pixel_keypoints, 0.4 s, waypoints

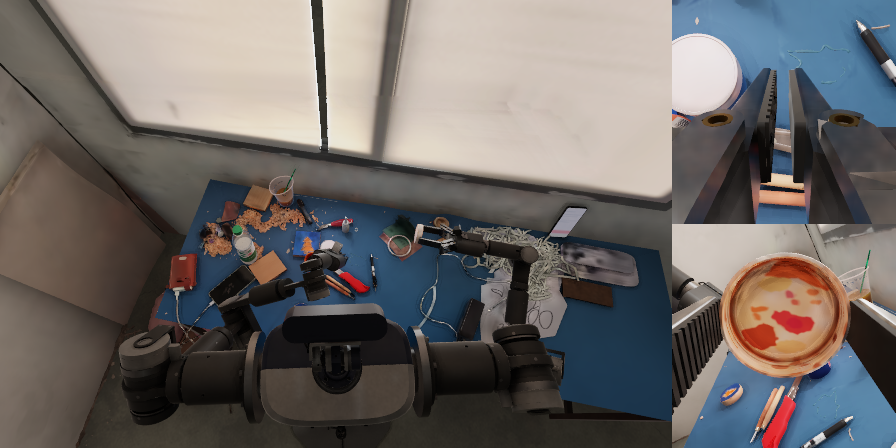R 272 33 1185, -97 -19 12, 21 -55 81, 63. L 18 112 1298, 26 1 97, 88 41 -24, 7. Camera 1310, -1 -46 -89

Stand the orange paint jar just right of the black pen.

R621526500584526504584506497 L496551500507549501503546499
